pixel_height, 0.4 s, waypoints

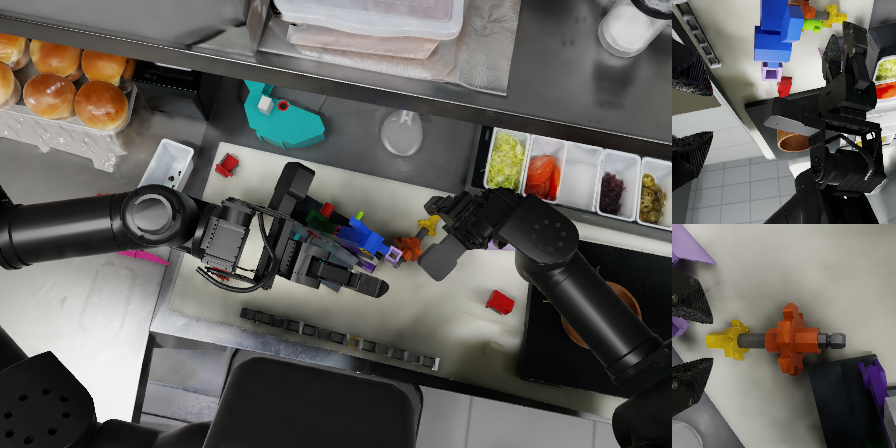R 206 1050 269, -14 96 23, -71 -26 66, 34. L 63 836 106, 81 56 -18, 50 -81 -31, 35. Camera 1110, 0 97 24, 100 0 0

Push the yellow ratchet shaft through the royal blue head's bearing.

R436219035499499500501 L377287275500500500499
